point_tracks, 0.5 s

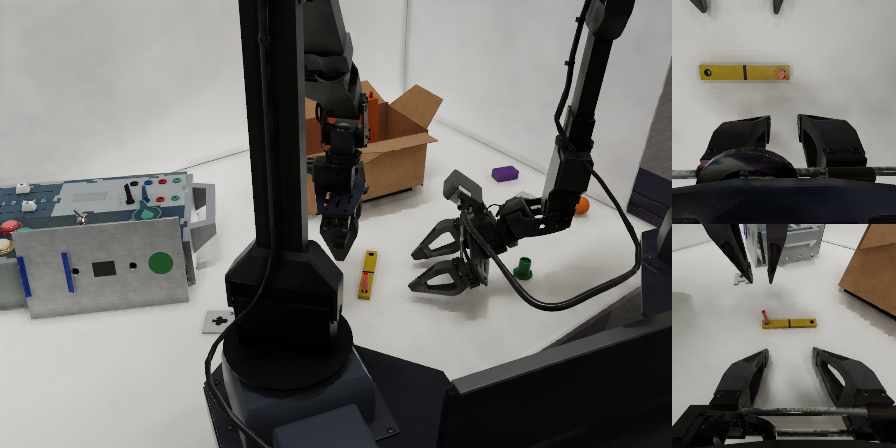R 130 66 899, -81 39 44, 18 -55 82, 66. L 9 28 844, -1 85 53, -15 53 -84, 24. Camera 586, 0 -83 -56
0: (497.3, 237.8, 0.847)
1: (421.0, 286.1, 0.864)
2: (424.8, 251.2, 0.935)
10: (343.8, 167.3, 0.780)
11: (340.1, 252.7, 0.826)
12: (344.5, 235.4, 0.862)

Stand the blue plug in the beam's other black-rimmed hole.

0: (497.4, 237.6, 0.847)
1: (421.1, 286.2, 0.864)
2: (424.9, 250.9, 0.935)
10: (297.6, 135.5, 0.784)
11: (298.4, 221.6, 0.832)
12: (302.4, 205.0, 0.869)
